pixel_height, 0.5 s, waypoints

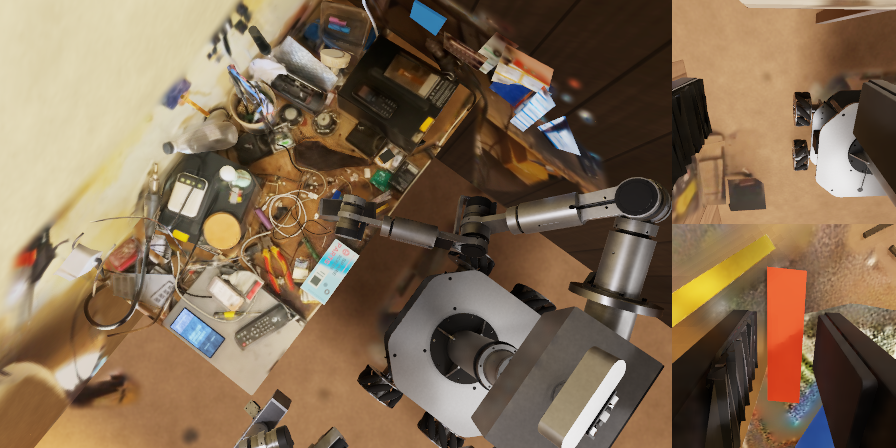R 18 1409 173, -8 100 1, -100 -8 6, 27. L -162 1281 -325, 2 100 2, 61 -3 79, 72. Camera 1424, 0 99 11, 100 0 0

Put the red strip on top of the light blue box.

R343216014500500500480 L271409144500500500500
